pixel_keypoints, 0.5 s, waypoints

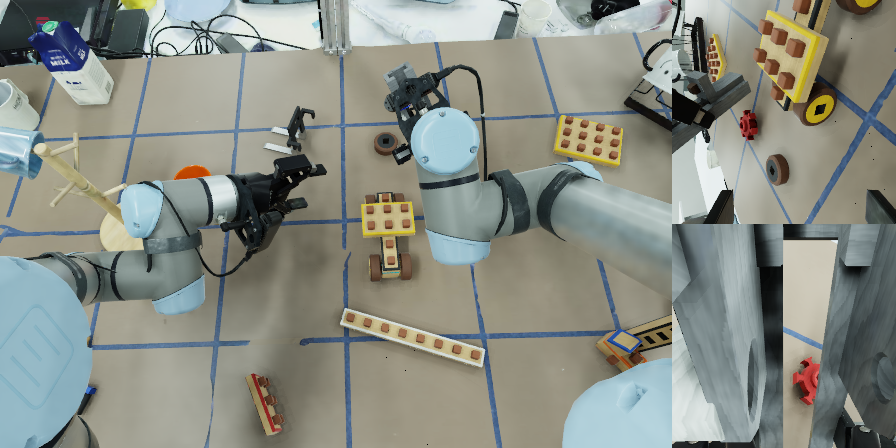R 170 -160 798, 14 -21 97, 87 -45 -22, 48. L -39 -69 793, 77 -17 62, -41 61 68, 87. Camera 802, -5 -42 -91

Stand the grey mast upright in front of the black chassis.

R560434543546396513561393529 L422456500467473502491411498
